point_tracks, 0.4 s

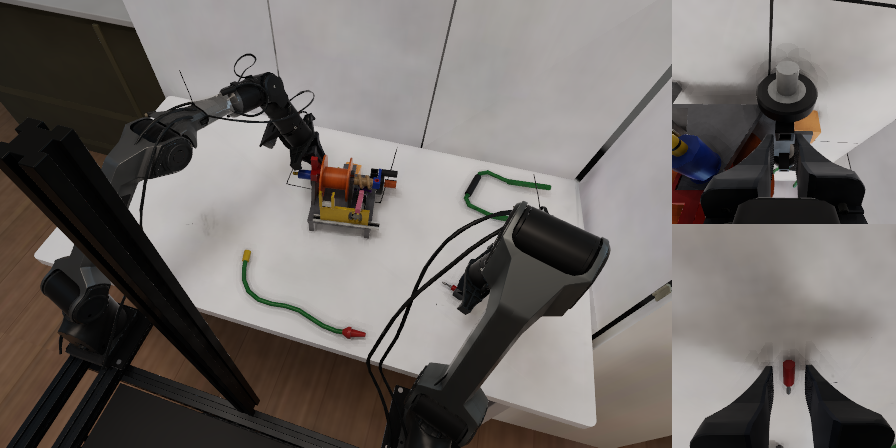R 266 137 857, -22 45 87, -54 68 -49, 29. L -40 -150 976, 50 56 66, 16 -81 56, 18. Camera 799, 0 -57 -82
0: (494.4, 268.9, 0.753)
1: (467.1, 280.4, 0.869)
2: (458.1, 298.2, 0.845)
10: (290.3, 125.2, 0.896)
11: (320.6, 155.5, 0.986)
12: (317.7, 167.0, 0.965)

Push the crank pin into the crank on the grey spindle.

0: (492.7, 269.0, 0.757)
1: (462.7, 285.8, 0.866)
2: (459.1, 293.0, 0.856)
10: (291.3, 126.8, 0.900)
11: (320.4, 159.7, 0.985)
12: (318.9, 165.8, 0.974)
